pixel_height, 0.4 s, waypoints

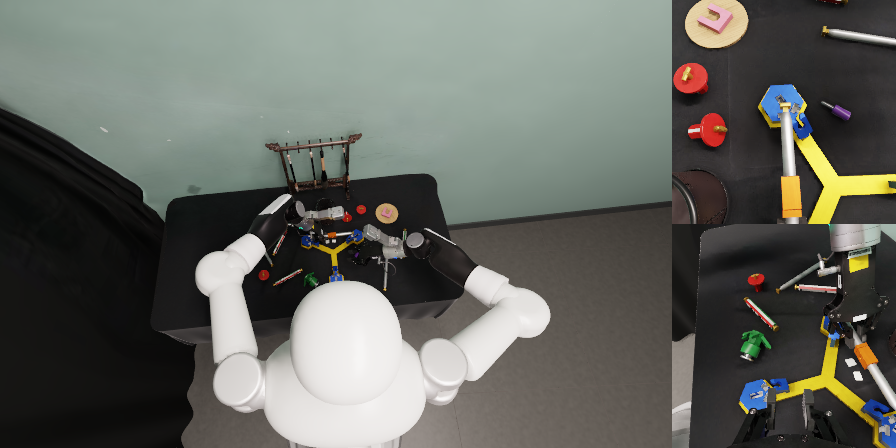R 35 1121 413, -86 50 7, 16 14 98, 25. L -75 1204 532, 41 91 4, 9 0 -100, 12. Camera 1267, -2 90 44, 100 2 0

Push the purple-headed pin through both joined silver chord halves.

R349256151501499501501 L324240090523508501488
